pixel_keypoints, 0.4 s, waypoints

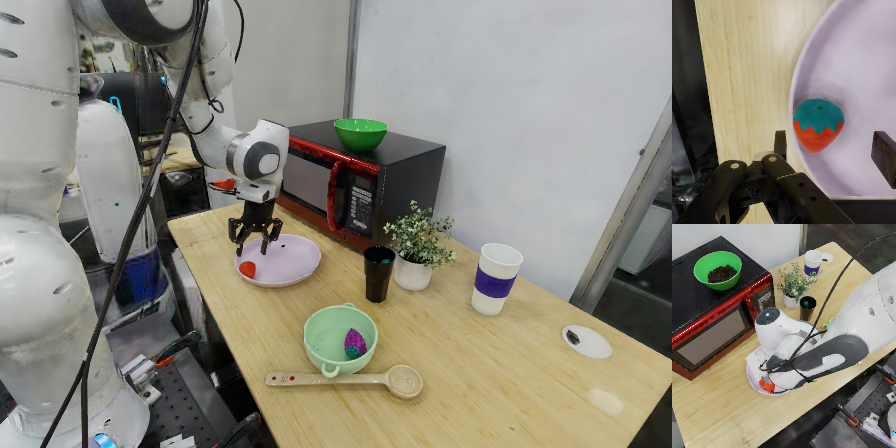R -229 76 922, -24 90 35, 81 0 58, 63. Camera 598, 1 -87 -50

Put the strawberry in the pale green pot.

R419498512400560512425556510
